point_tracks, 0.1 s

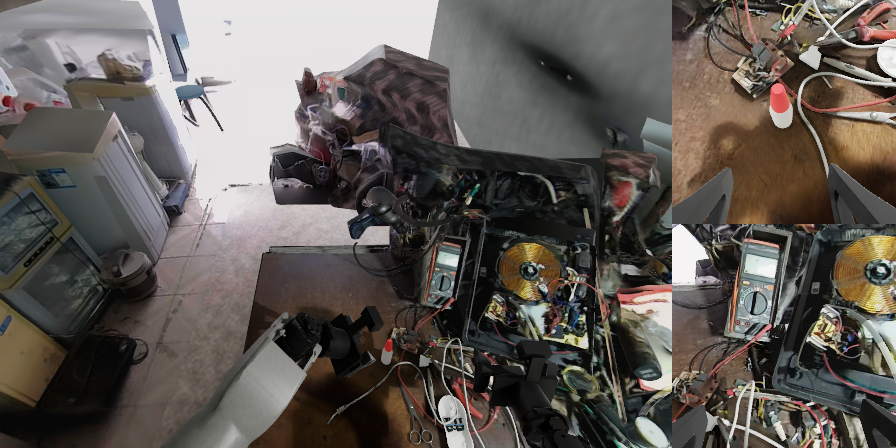R 322 255 647, 4 -36 93, 100 2 -4, 89. L 61 274 730, 61 37 70, 36 66 -66, 60. Base. Camera 827, 0 -71 -70
0: (532.3, 409.0, 0.535)
1: (472.6, 354.0, 0.649)
2: (529.6, 355.9, 0.645)
10: (329.5, 342.0, 0.646)
11: (371.5, 365.6, 0.704)
12: (356.5, 332.6, 0.757)
base: (0.000, 0.000, 0.000)

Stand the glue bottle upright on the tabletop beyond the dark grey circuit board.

0: (532.3, 409.1, 0.536)
1: (472.5, 354.0, 0.649)
2: (529.6, 356.0, 0.645)
10: (330.8, 342.0, 0.647)
11: (373.0, 365.5, 0.704)
12: (358.1, 332.6, 0.756)
